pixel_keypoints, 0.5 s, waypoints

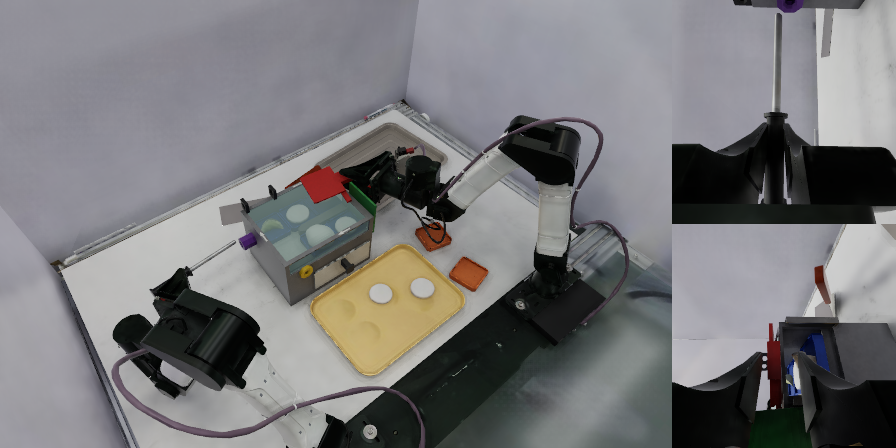R 29 -113 1072, -78 -41 47, 14 63 77, 38. L -319 114 930, 29 -71 64, 0 67 74, 18. Camera 903, 0 -65 -76

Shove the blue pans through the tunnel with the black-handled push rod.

R563450503520406497522435503 L322659513352590507350583521
